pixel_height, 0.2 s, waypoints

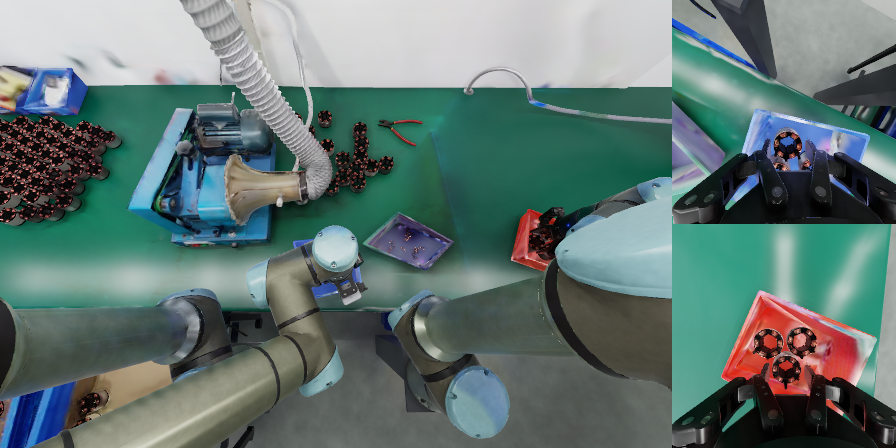R 583 740 198, -1 100 0, 0 0 -100, 58. L 2 738 104, 1 100 0, -90 0 -44, 58. Camera 788, 0 95 32, 100 0 0

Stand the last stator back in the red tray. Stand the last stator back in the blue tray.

R553236103500500500507 L336271105500500500507
